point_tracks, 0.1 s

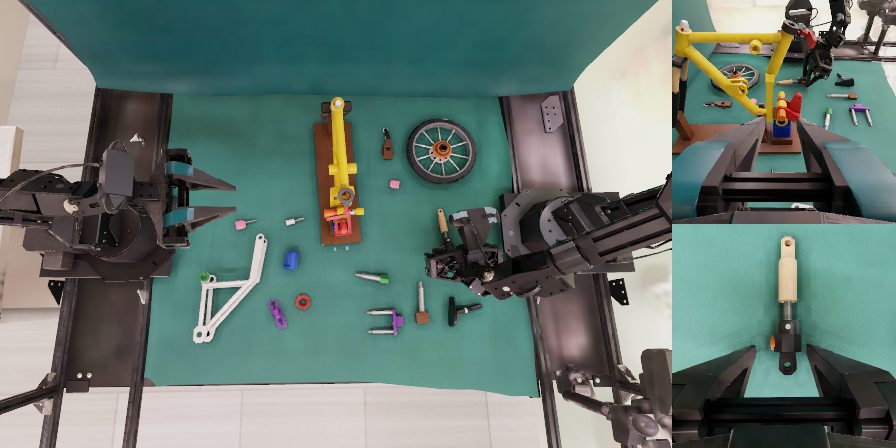R 254 63 781, -8 -18 98, 99 -12 5, 44. L -172 -41 553, 98 -2 22, 6 98 -21, 27. Camera 793, 2 -22 -97
0: (472.3, 268.3, 0.664)
1: (434.0, 253.8, 0.780)
2: (461.5, 250.1, 0.783)
10: (147.3, 198.6, 0.527)
11: (229.1, 212.9, 0.548)
12: (229.2, 184.7, 0.558)

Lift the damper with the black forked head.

0: (472.4, 266.5, 0.667)
1: (434.9, 252.0, 0.783)
2: (462.7, 248.6, 0.785)
10: (147.2, 198.6, 0.527)
11: (229.1, 213.2, 0.548)
12: (229.2, 184.5, 0.558)
